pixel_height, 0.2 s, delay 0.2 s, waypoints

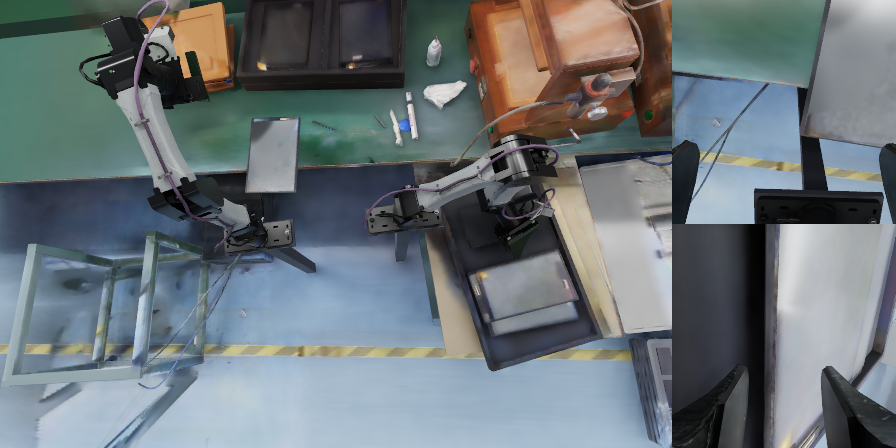R 356 1213 188, 51 56 -66, 18 -82 -55, 36. L -464 780 497, -7 88 48, 99 1 12, 87. Camera 1281, -14 96 23, 99 14 0

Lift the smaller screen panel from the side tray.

R518262052504500498499 L187100501
